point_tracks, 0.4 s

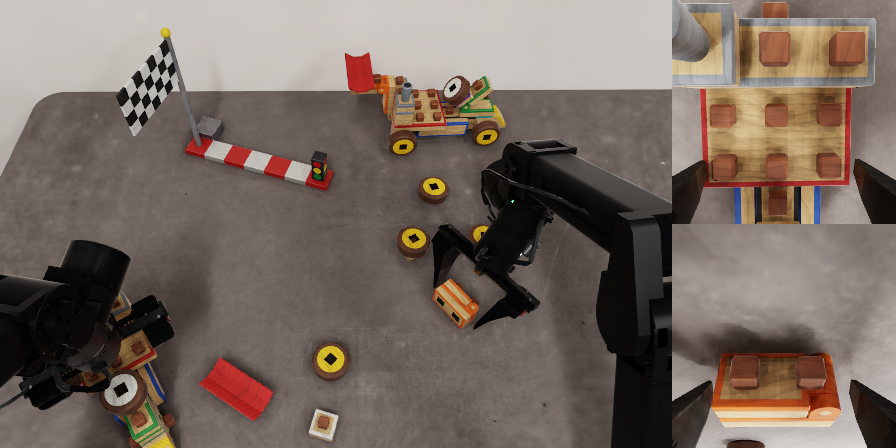R 182 116 766, -39 75 53, 61 64 -47, 81. L -288 173 667, -15 37 92, 83 -46 32, 86. Camera 714, 0 -58 -81
0: (503.3, 242.5, 0.703)
1: (434.6, 278.4, 0.790)
2: (483.3, 326.5, 0.743)
10: (86.7, 343.2, 0.557)
11: (153.0, 336.0, 0.684)
12: (73.6, 380.4, 0.650)

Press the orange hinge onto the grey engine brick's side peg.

0: (501.0, 245.0, 0.705)
1: (432.4, 279.6, 0.793)
2: (480.3, 328.1, 0.746)
10: (88.5, 345.4, 0.563)
11: (154.1, 338.3, 0.690)
12: (74.7, 382.8, 0.656)
